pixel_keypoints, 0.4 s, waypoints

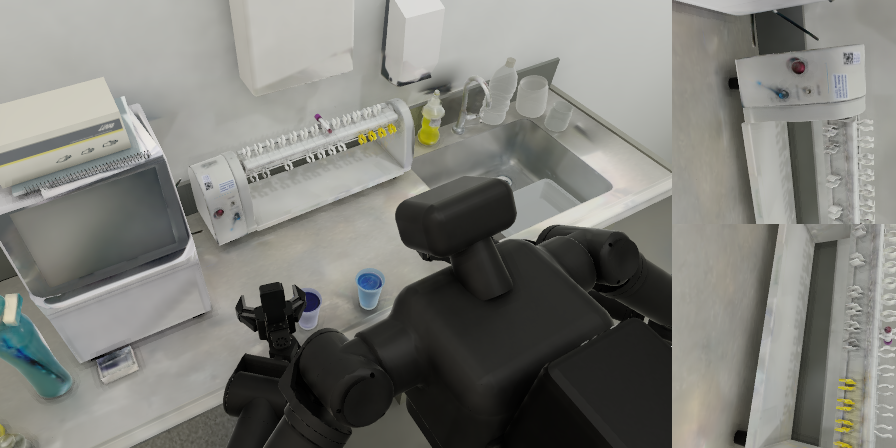R 230 21 1348, -67 -34 66, 72 -51 47, 107. L -151 148 1186, -26 -53 81, 97 -18 18, 107. Camera 1100, 0 -68 -73

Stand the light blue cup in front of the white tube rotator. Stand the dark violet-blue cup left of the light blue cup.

R628603428568610422595558434 L472701464492638471435653475
